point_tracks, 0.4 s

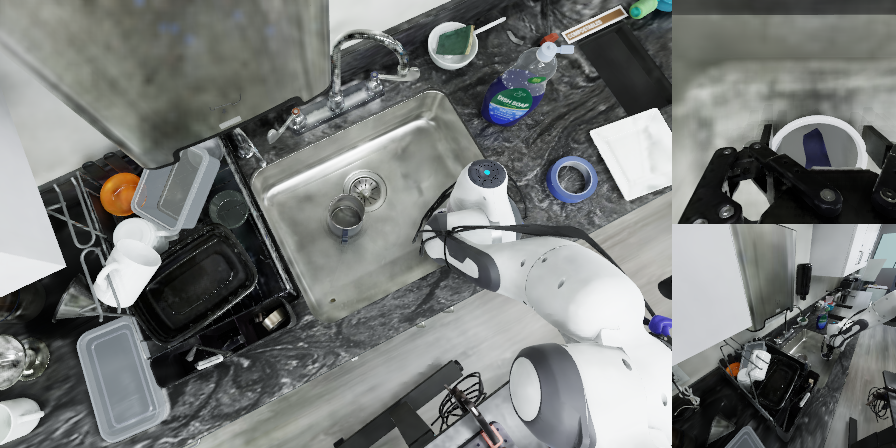R 299 28 1131, 6 35 93, -90 43 -10, 87. Camera 975, 0 -23 -97
0: (461.4, 217.7, 1.019)
1: (469.8, 225.9, 1.136)
2: (433.7, 243.6, 1.125)

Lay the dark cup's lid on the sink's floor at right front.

0: (460.2, 214.7, 1.025)
1: (466.7, 223.7, 1.142)
2: (435.1, 239.7, 1.132)
